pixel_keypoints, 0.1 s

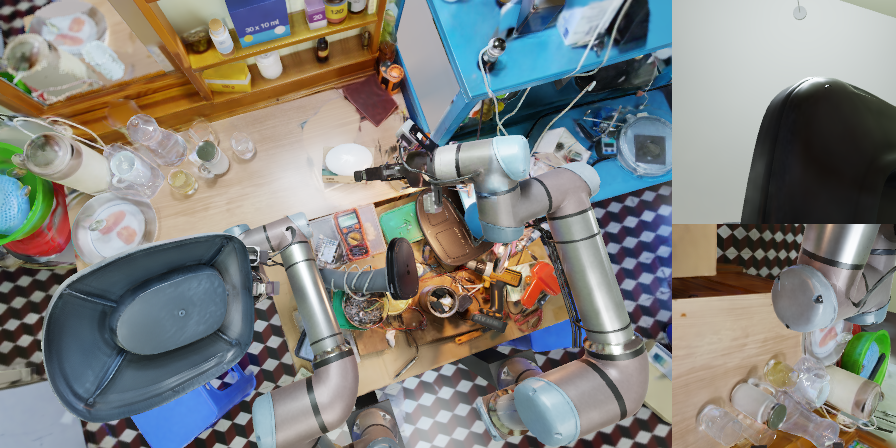R 61 -108 797, -81 1 59, -58 16 -80, 34. L -174 112 628, 10 -16 -98, -99 -2 -10, 60. Camera 1229, 0 -15 -99

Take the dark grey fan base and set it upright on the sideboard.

R593399545550407544537410541 L410595500389596503413597497
